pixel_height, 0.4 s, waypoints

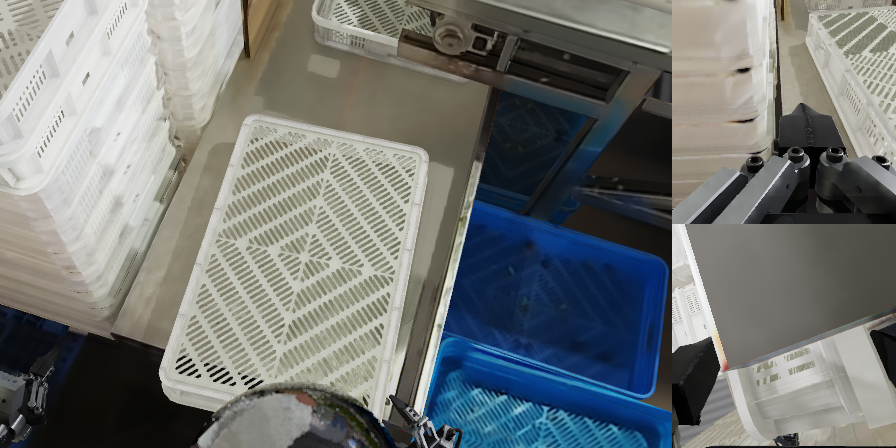R 158 1278 271, -66 -2 75, -32 91 -25, 88. L -369 1109 317, 32 31 89, 94 0 -34, 0. Camera 1324, 5 89 44, 100 -6 0

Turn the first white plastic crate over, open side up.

R367389202532478485499 L056351216
